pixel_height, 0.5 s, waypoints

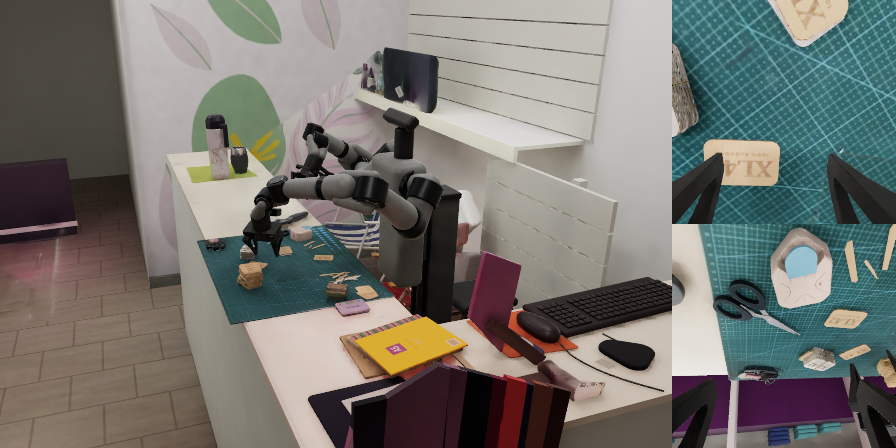R -118 621 1993, -38 87 -32, 49 -10 -87, 89. L -211 727 1742, 8 98 21, 95 -2 -30, 66. Camera 771, 0 34 94, 100 0 0

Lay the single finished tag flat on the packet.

R301194150500500500501 L319247042476477506505
